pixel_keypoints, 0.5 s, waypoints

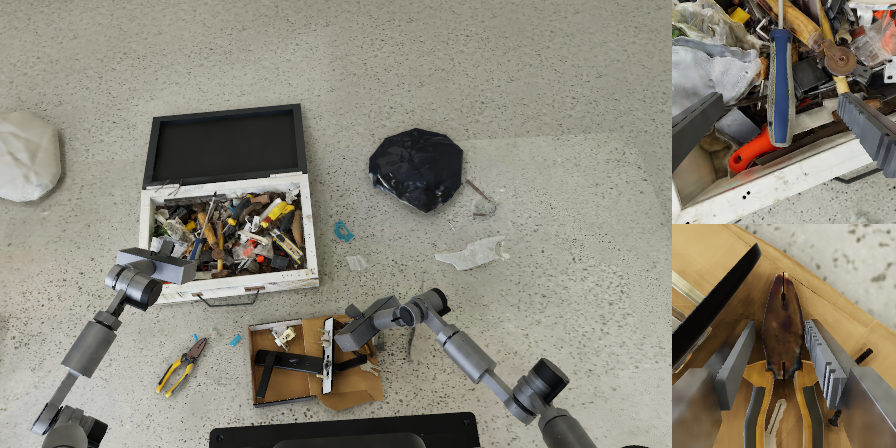R 19 271 1434, -45 25 86, 70 -50 51, 30. L -393 87 1408, 15 -6 99, 97 22 -13, 70. Camera 1428, -1 -46 -89

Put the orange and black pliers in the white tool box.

R532644496506655502512648491 L325560500364557500330544500
